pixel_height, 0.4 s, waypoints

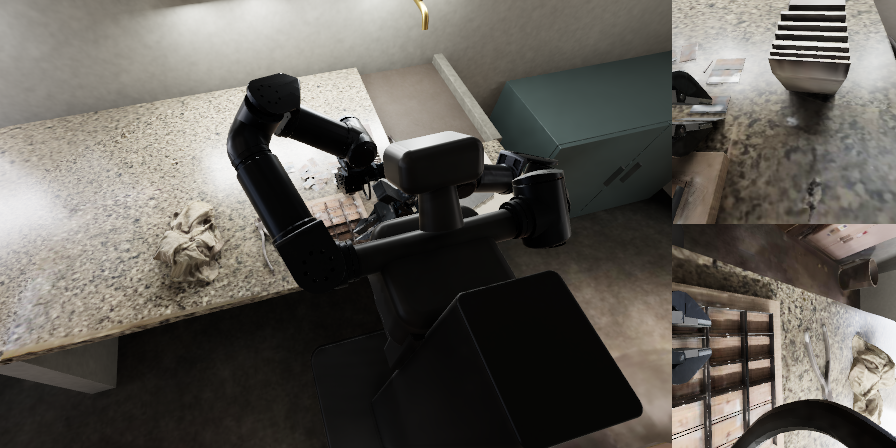R 74 870 505, -74 63 -24, -29 2 96, 19. L 26 873 694, -17 82 55, 24 58 -78, 15. Camera 904, 0 85 53, 100 0 0

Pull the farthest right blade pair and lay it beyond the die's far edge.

R364236024498501494499 L343180037500500500501
